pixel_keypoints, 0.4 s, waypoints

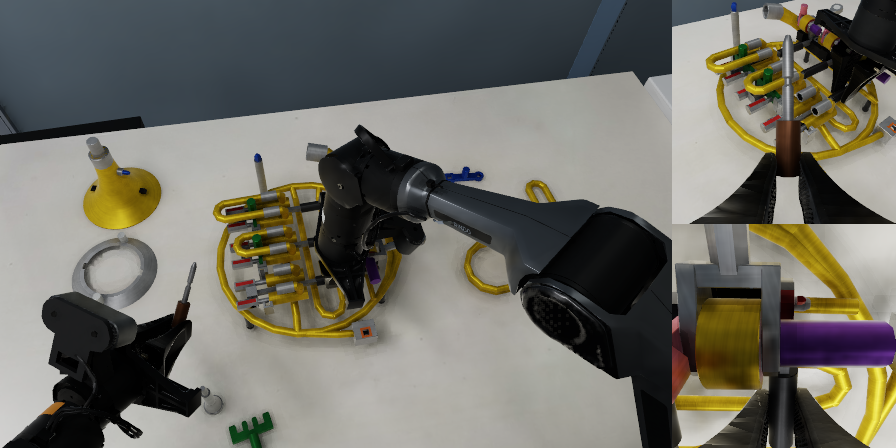R -3 69 748, -13 57 81, 22 81 -54, 13. L -173 113 590, 43 -37 82, 89 31 -33, 12. Camera 736, 0 -55 -83

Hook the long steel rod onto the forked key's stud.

R511500500496566495500585505 L307767579390712583377712578
